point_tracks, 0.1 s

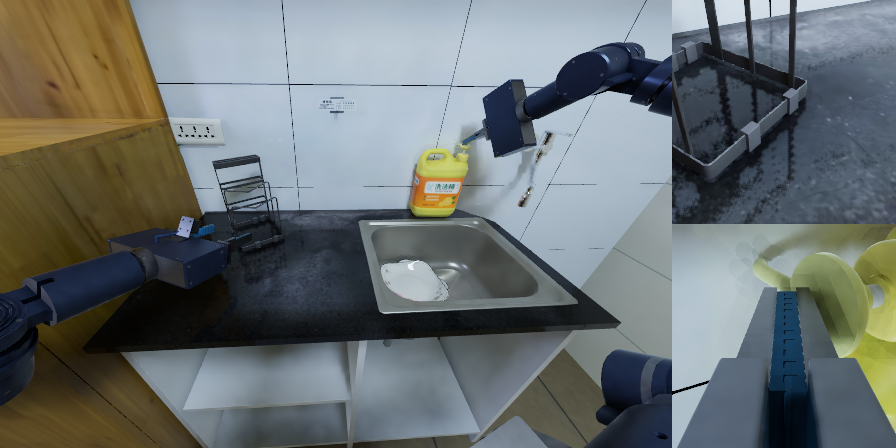R 393 -247 682, -27 8 96, 18 98 -3, 0. L -230 20 483, 32 -24 92, 94 18 -28, 92. Base. Head -23 31. Camera 572, 1 -85 -52
0: (507.3, 120.9, 0.567)
1: (467.0, 138.1, 0.682)
2: (468.3, 144.6, 0.682)
10: (171.7, 254.0, 0.373)
11: (249.2, 238.8, 0.468)
12: (206.5, 228.7, 0.499)
base: (0.000, 0.000, 0.000)
head: (-0.401, 0.550)

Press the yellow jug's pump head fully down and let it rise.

0: (506.9, 122.3, 0.568)
1: (466.7, 139.2, 0.684)
2: (468.0, 145.7, 0.683)
10: (171.7, 254.1, 0.373)
11: (249.2, 238.8, 0.468)
12: (206.4, 228.8, 0.499)
head: (-0.399, 0.549)
